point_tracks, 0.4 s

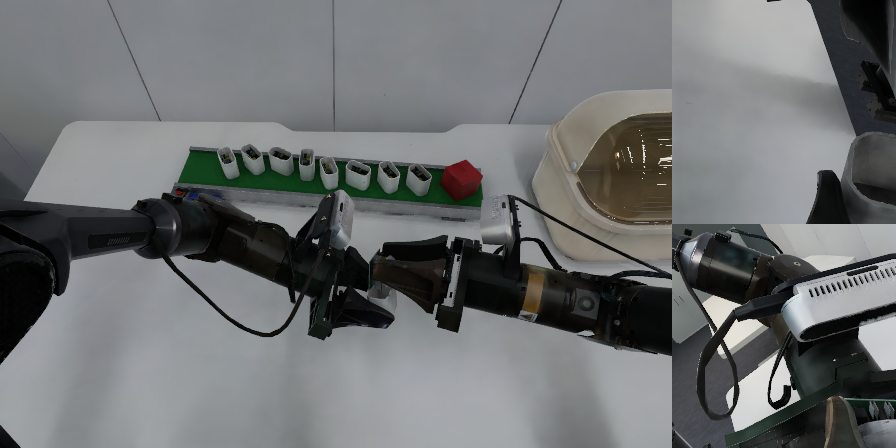R 59 41 478, -95 -19 26, 32 -37 87, 38. L 55 94 526, 90 40 17, -9 56 -83, 48. Camera 677, 0 -58 -82
0: (503.7, 285.9, 0.446)
1: (384.0, 273.2, 0.452)
2: (395.0, 250.0, 0.503)
10: (290.8, 263.5, 0.505)
11: (381.3, 322.2, 0.498)
12: (381.6, 282.9, 0.554)

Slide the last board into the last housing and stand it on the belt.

0: (498.7, 284.3, 0.456)
1: (385.3, 265.8, 0.480)
2: (389.1, 257.6, 0.497)
10: (290.7, 263.7, 0.505)
11: (381.4, 308.4, 0.516)
12: (381.4, 295.0, 0.535)
